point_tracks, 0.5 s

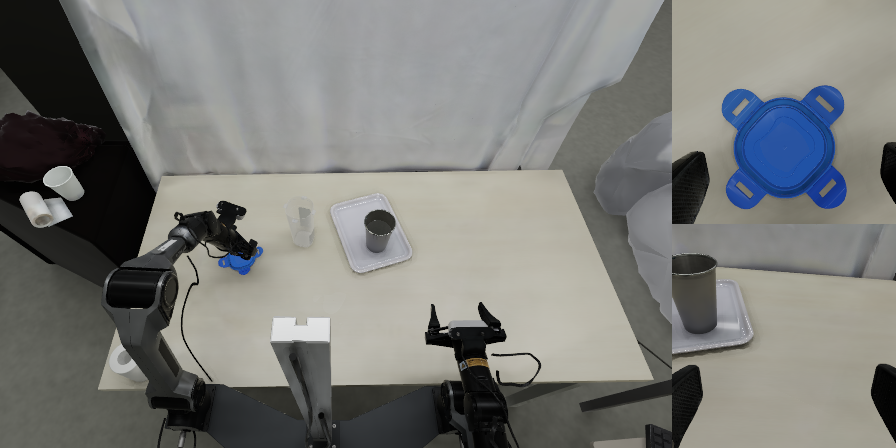R 273 194 841, 1 -64 77, 100 -5 -6, 99. L -276 57 1042, 12 25 96, 91 36 -21, 98. Camera 990, 0 -54 -84
0: (471.4, 358.9, 0.749)
1: (430.4, 311.1, 0.845)
2: (484.2, 309.0, 0.837)
10: (219.4, 234.8, 0.927)
11: (255.7, 252.5, 1.029)
12: (219.6, 236.7, 1.054)

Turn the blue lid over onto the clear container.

10: (214.4, 237.0, 0.932)
11: (251.2, 255.6, 1.033)
12: (215.4, 239.6, 1.060)
